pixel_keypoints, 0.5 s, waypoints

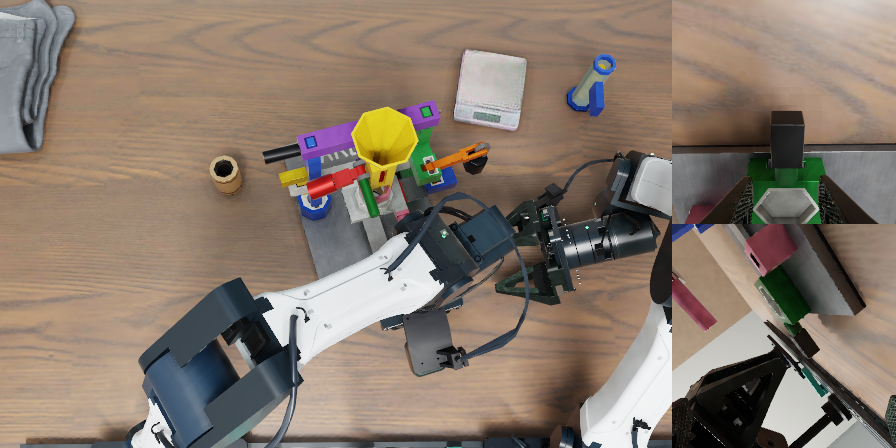R 215 54 878, -92 24 30, 38 72 59, 91. L 93 106 864, -2 29 96, -96 28 -10, 30. Camera 925, 0 -33 -95

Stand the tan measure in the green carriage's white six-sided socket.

R751528500649516500668600500 L552592493522641494586601492
